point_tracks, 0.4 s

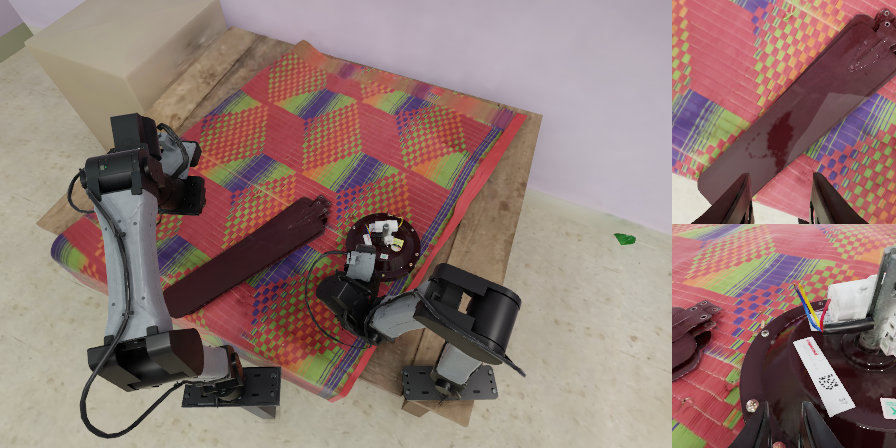R 54 81 933, 9 -64 77, 99 10 -3, 17. L -278 -45 751, 6 8 100, 100 5 -6, 30. Camera 923, -2 -53 -85
0: (355.9, 296.4, 0.841)
1: (350.9, 256.9, 0.934)
2: (366.2, 258.5, 0.932)
10: (162.2, 190.6, 0.632)
11: (205.8, 201.4, 0.750)
12: (180.8, 200.2, 0.753)

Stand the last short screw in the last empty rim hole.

0: (367.7, 277.8, 0.791)
1: (359.8, 241.5, 0.890)
2: (375.6, 242.7, 0.889)
10: (185.5, 182.0, 0.674)
11: (229.8, 199.5, 0.784)
12: (212.1, 194.3, 0.795)
